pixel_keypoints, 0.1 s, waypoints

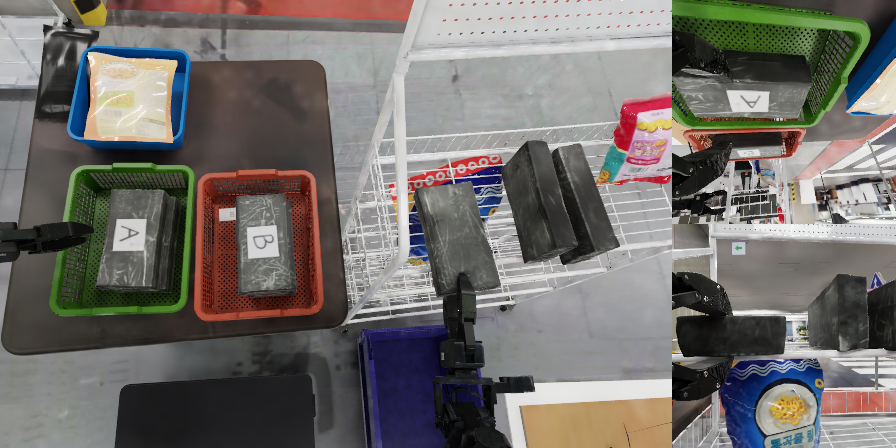R 237 109 848, 4 -94 34, -9 34 94, 47. L -493 23 865, 73 -5 69, 65 -26 -71, 72. Camera 867, 9 -32 -94

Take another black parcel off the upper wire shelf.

R624679502621582526617586476 L176526491258508489245526495
